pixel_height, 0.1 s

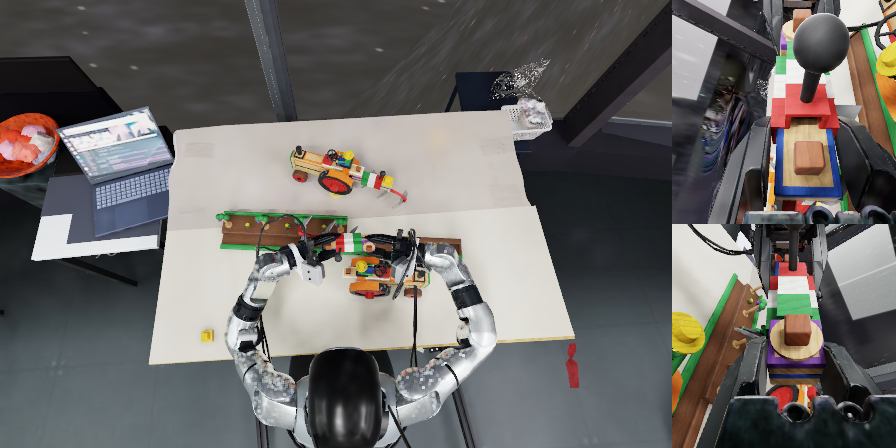R 63 781 259, -96 16 24, 0 -84 54, 31. L -12 782 262, 89 23 40, 2 84 -54, 37. Camera 1031, -2 93 37, 100 2 0

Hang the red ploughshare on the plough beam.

R368244250500500500486 L337243249500500500513
